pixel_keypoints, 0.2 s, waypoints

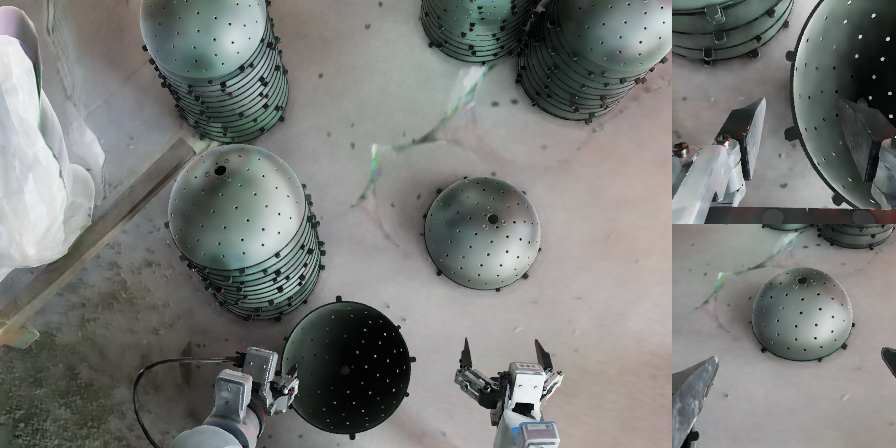R 243 170 1091, 2 -64 77, 100 3 0, 101. L -89 224 1185, 23 -25 94, 97 18 -19, 46. Camera 1332, 0 -25 -97

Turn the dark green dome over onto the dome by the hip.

L423751517465704515429693514
